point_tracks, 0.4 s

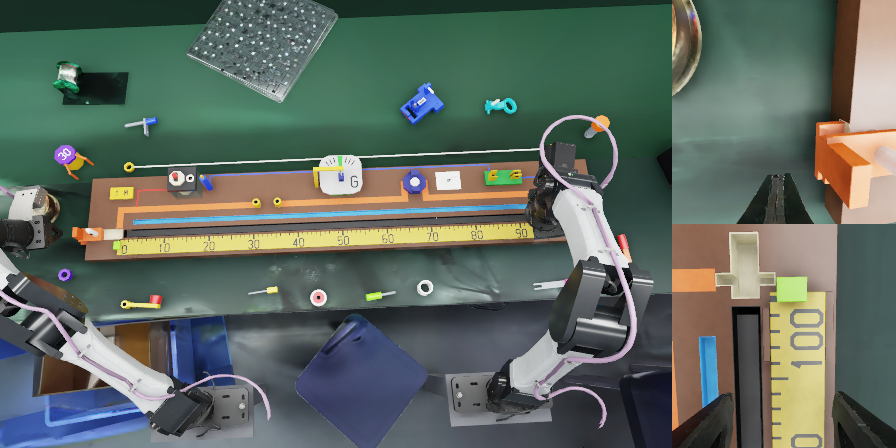R 458 -6 1049, 35 24 91, 4 96 -26, 48. L -612 21 1056, 21 2 98, 97 -11 -21, 0. Camera 1084, 0 -27 -96
0: (550.0, 206.3, 0.940)
1: (544.5, 206.2, 1.058)
2: (549.3, 236.4, 1.040)
10: (8.0, 233.9, 0.939)
11: (60.0, 233.2, 1.054)
12: (52.2, 234.2, 1.058)

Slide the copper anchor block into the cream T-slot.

0: (550.0, 206.3, 0.940)
1: (544.5, 206.3, 1.058)
2: (549.3, 236.2, 1.040)
10: (16.5, 236.0, 0.957)
11: (68.0, 234.1, 1.071)
12: (60.5, 235.1, 1.076)
